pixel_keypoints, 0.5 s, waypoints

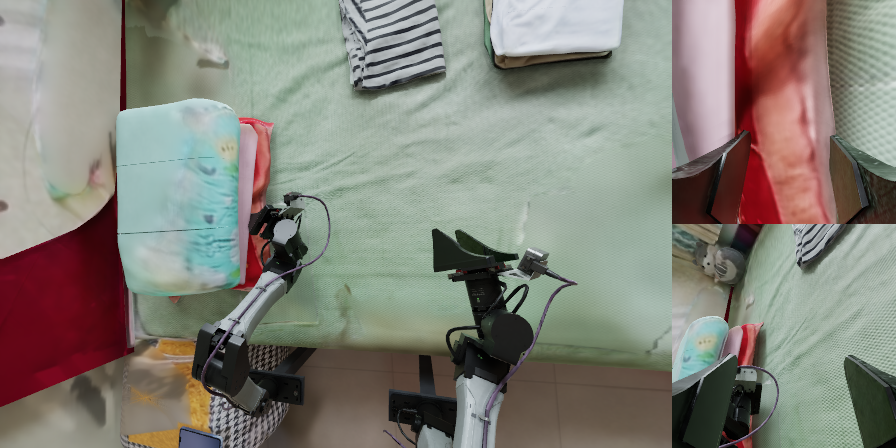R 229 22 588, -16 -97 21, 75 2 66, 87. L -231 -22 880, -59 -66 47, 59 3 80, 62. Camera 855, -26 -4 -97

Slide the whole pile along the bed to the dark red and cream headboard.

R629608500600516496628516503 L411529487402487479380488485
